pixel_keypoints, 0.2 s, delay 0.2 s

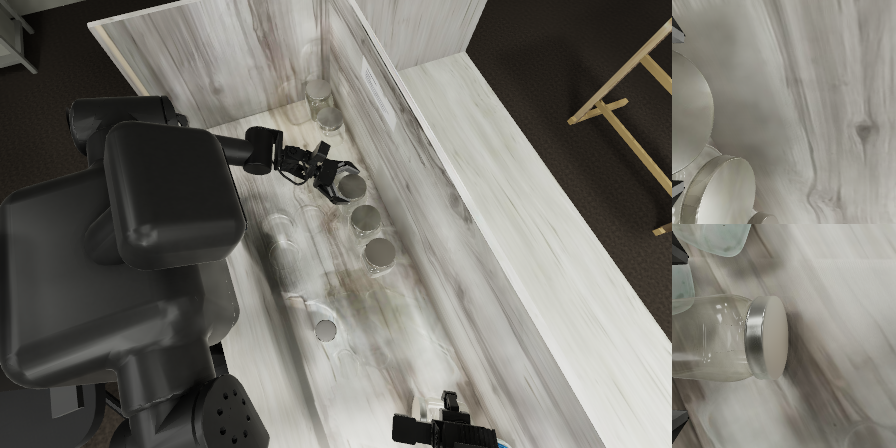R 254 460 769, 14 38 92, 12 -92 36, 98. L 57 -106 1002, 90 38 21, -29 89 -35, 94. Camera 1009, 0 -36 -93

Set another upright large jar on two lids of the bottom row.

R620813500610844499609753502 L481422499511473497522421501
